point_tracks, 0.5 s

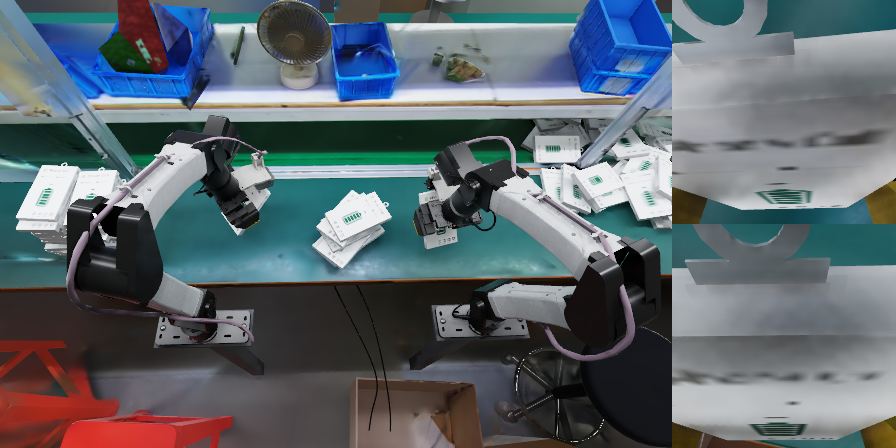R 240 -3 855, -8 28 96, 96 -22 15, 77. L -221 -43 866, 13 37 92, 55 75 -37, 80. Camera 843, 2 -47 -88
0: (461.3, 205.4, 0.740)
1: (420.5, 227.2, 0.847)
2: (459.5, 218.0, 0.862)
10: (220.1, 181.5, 0.755)
11: (251.4, 221.6, 0.847)
12: (231.9, 190.5, 0.884)

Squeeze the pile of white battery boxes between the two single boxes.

0: (448.5, 250.3, 0.711)
1: (394.9, 249.9, 0.802)
2: (420.3, 229.3, 0.829)
10: (243.9, 177.0, 0.778)
11: (286.5, 214.3, 0.837)
12: (288.1, 185.1, 0.876)
